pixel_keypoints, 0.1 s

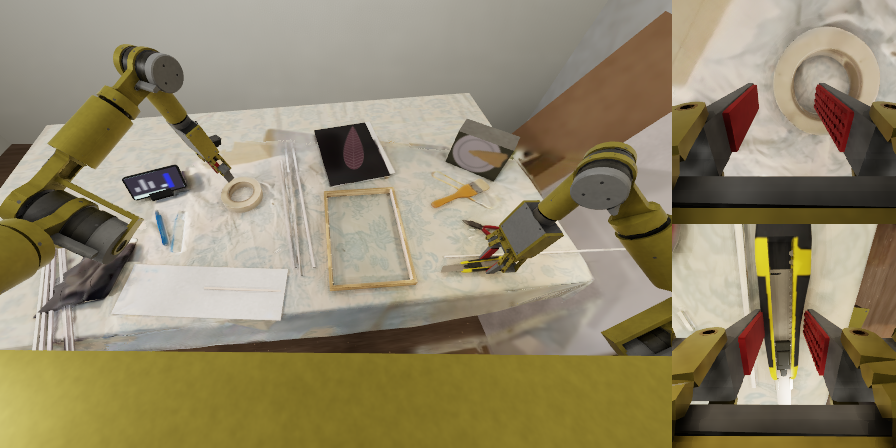R 404 103 716, -10 58 81, 10 81 -57, 34. L -342 -154 824, 11 43 90, 76 54 -35, 48. Base. Head 0 55. Camera 684, -1 -55 -84

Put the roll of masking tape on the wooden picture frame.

R681521500651553487653563514 L367384503397433501381415504
